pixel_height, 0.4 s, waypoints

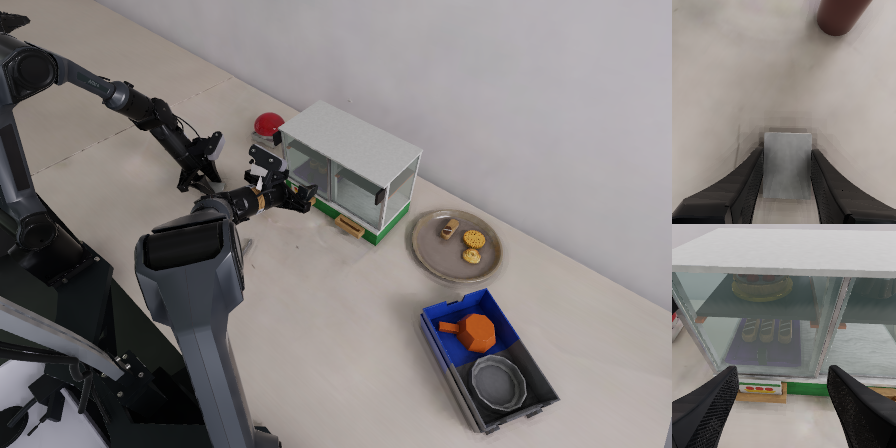R -82 571 574, 55 40 73, 80 -1 -59, 74. L -317 681 673, 37 93 -6, -14 -1 -99, 39. Camera 698, 0 78 63, 100 0 0

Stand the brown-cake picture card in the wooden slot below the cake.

R309152222519487480501 L219173080491476491494
